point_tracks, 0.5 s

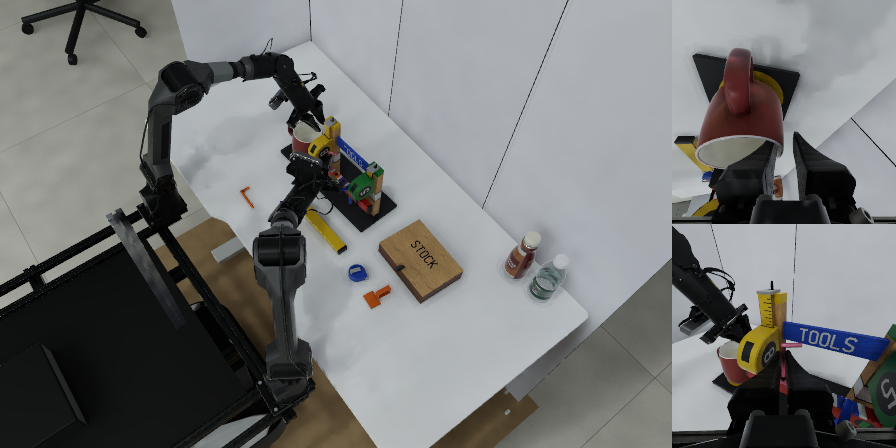R -22 -161 1436, 43 -69 59, 90 36 -24, 4. L -48 -274 1577, 46 57 68, 57 -78 26, 19. Camera 1291, 0 -52 -85
0: (305.0, 191.0, 1.365)
1: (322.7, 158.0, 1.439)
2: (331.5, 161.2, 1.433)
10: (296.4, 92.4, 1.495)
11: (322.5, 119.0, 1.583)
12: (314.3, 129.3, 1.572)

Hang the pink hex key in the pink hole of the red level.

0: (305.0, 191.0, 1.365)
1: (323.5, 158.3, 1.438)
2: (330.7, 160.9, 1.433)
10: (289.0, 82.8, 1.471)
11: (315.9, 110.5, 1.558)
12: (307.5, 120.8, 1.548)
